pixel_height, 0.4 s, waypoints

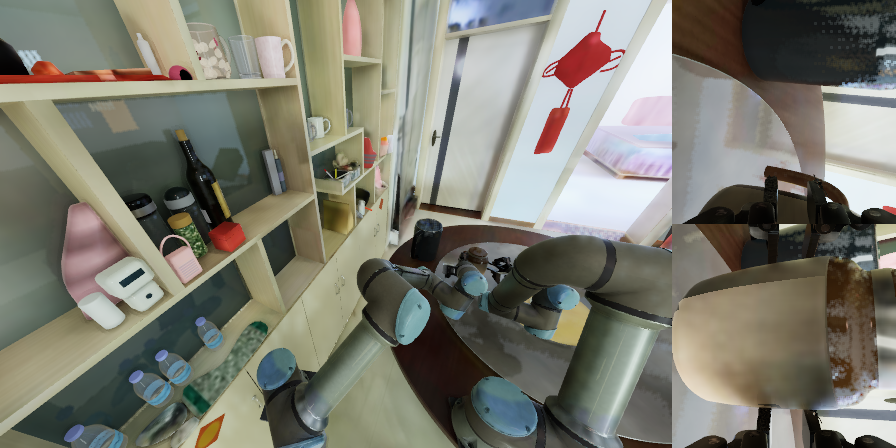R 660 751 707, -7 42 91, 9 -90 42, 22. L 538 749 734, 35 47 81, 11 -88 46, 22. Camera 915, -5 54 84, 100 8 0

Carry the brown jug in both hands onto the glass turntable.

R492268151501500500499 L465266151499502499501
